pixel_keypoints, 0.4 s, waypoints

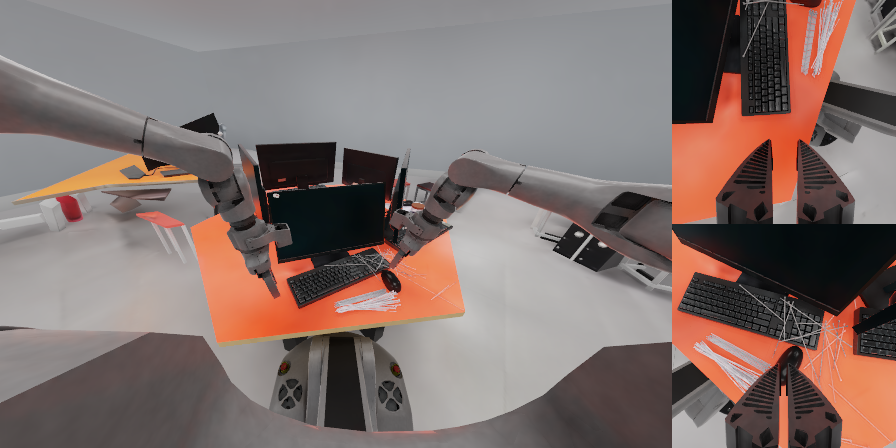R 216 151 699, -23 71 67, 71 -35 62, 10. L -191 197 582, 11 83 55, 44 45 -77, 44. Base. Camera 587, 1 -86 -50

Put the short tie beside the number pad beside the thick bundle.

R554526584540560566546553574 L423552495439607490435581502 B500500500
